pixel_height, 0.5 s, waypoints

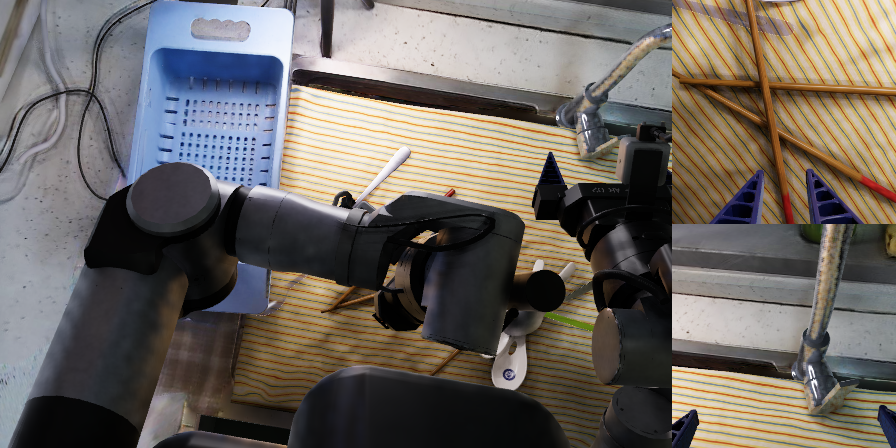R 293 900 260, 0 57 82, 100 1 0, 103. L 83 981 131, -16 98 14, 66 0 75, 27. Camera 1056, 0 98 20, 100 0 0

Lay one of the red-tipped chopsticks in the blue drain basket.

L419297066500485500496
